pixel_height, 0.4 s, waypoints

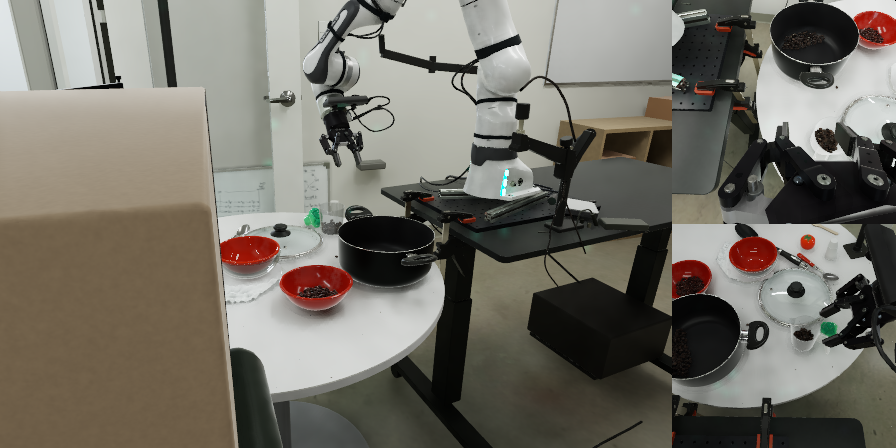R 38 340 1406, 26 76 -60, -91 -1 -41, 59. Camera 552, 0 36 93, 100 0 0

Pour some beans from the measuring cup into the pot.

R340176157480538494499
